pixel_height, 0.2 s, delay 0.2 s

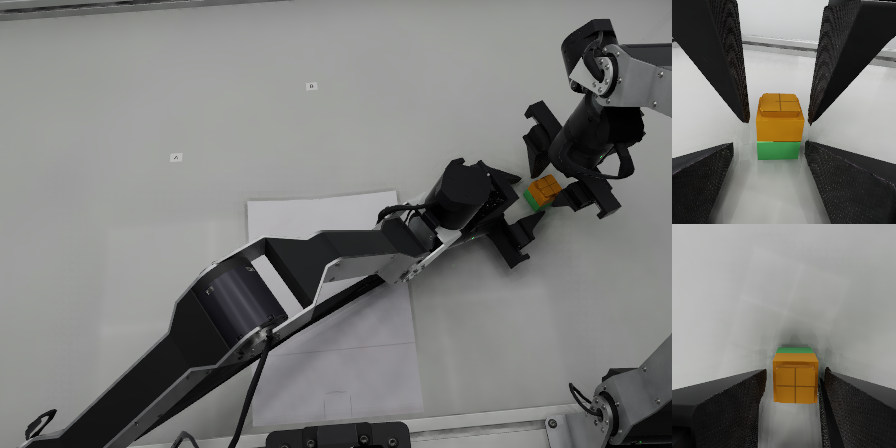R 290 666 336, 0 100 -1, 43 -1 -91, 48. L 269 692 332, 84 34 42, 45 0 -89, 59. Camera 704, 0 92 39, 100 0 0

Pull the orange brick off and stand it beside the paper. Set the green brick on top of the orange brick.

R547187038500500500501 L529198013500501500499
